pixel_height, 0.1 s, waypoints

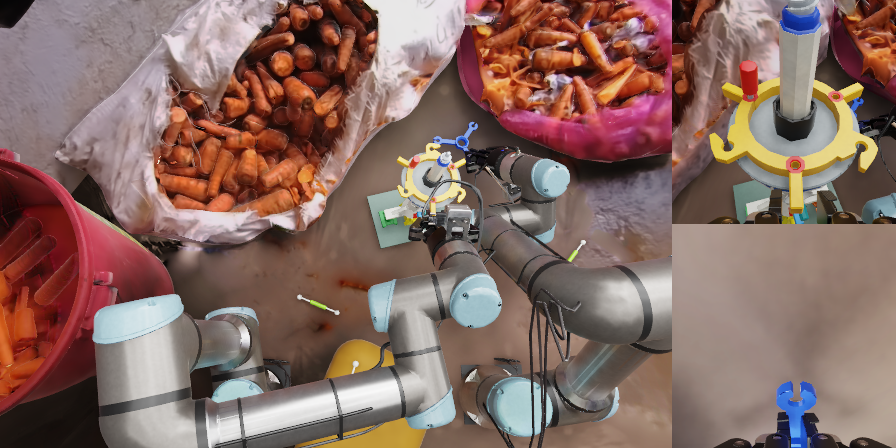R 370 1204 490, -31 80 51, -90 -8 -42, 11. L 207 942 245, 0 78 63, 100 2 -3, 27. Camera 1265, 0 97 24, 100 0 0

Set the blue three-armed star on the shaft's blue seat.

R486170136460501524489 L456246336499513498499
